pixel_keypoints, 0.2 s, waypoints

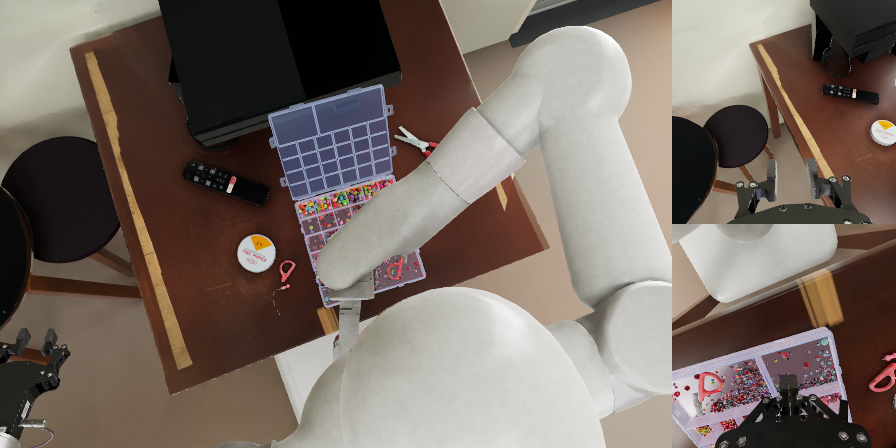R 20 98 1066, 1 17 99, -100 3 0, 0. L -392 154 811, 0 -70 71, 100 1 1, 28. Camera 1108, 0 -16 -99

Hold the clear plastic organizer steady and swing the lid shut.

R513574497518583497506584497 L167803499219675499185675499
